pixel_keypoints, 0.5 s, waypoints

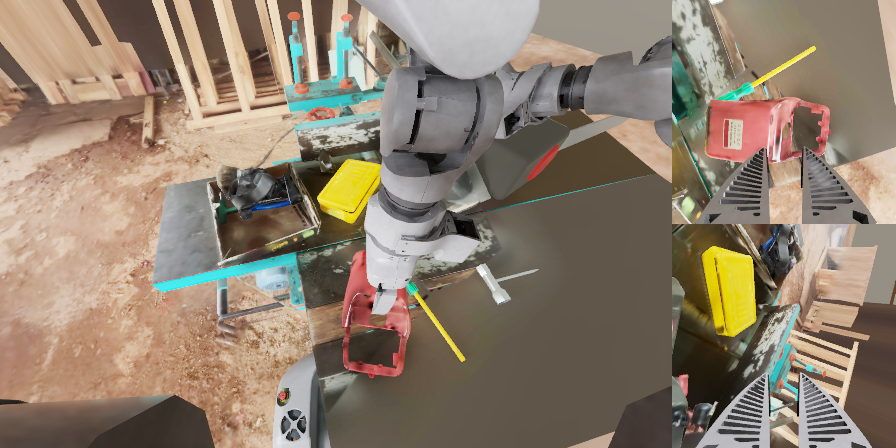R 205 -254 585, -57 -24 79, -47 -69 -55, 37. L 75 127 482, -3 65 76, -6 76 -65, 45. Base. Head 0 54. Camera 599, -2 -59 -80

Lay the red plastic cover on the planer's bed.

R650315499598345503591304497 L568626438546703442547640455 B500500500 E500500
